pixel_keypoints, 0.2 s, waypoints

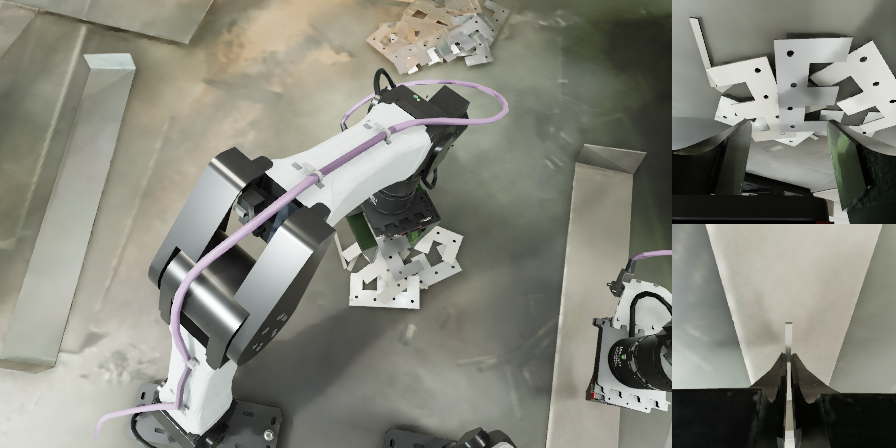R 343 221 623, 6 30 95, 96 23 -14, 3. L 78 31 685, -5 40 91, 92 -33 20, 62. Camera 696, 0 -34 -94

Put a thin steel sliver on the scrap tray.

R817737530757734522771740524 L572473536581512530530543528
